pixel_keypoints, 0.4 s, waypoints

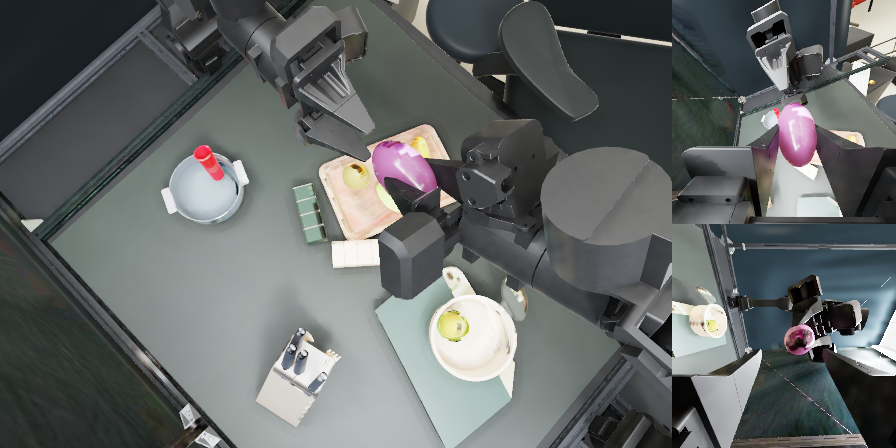R 25 -84 435, 67 72 -16, -3 -19 -98, 71. L 67 -42 406, -62 -45 64, 77 -48 41, 32. Camera 756, -1 -18 -98

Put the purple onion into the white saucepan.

R445253498524398497525344497 L675587657595524664583540707
